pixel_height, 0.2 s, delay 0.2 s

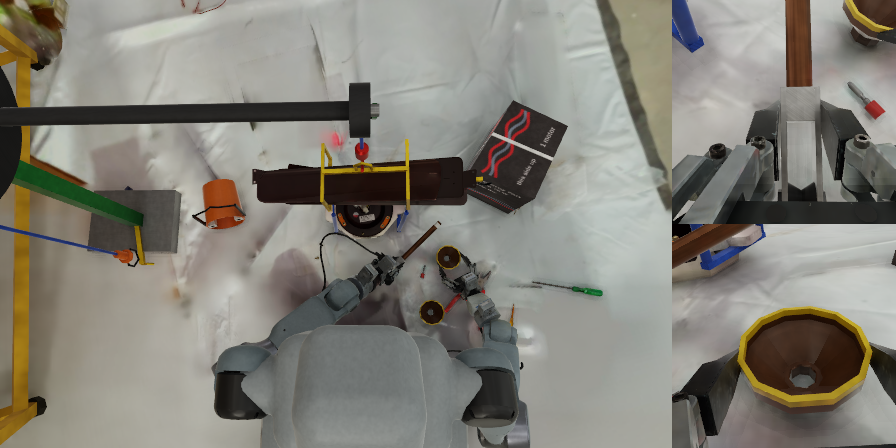R 278 1550 177, -40 37 84, 90 0 43, 80. L 115 1527 168, 62 66 42, 65 -13 -75, 23. Camera 1591, -6 98 19, 100 6 0

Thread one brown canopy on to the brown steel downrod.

R449258051500499500459 L400261064500500500477
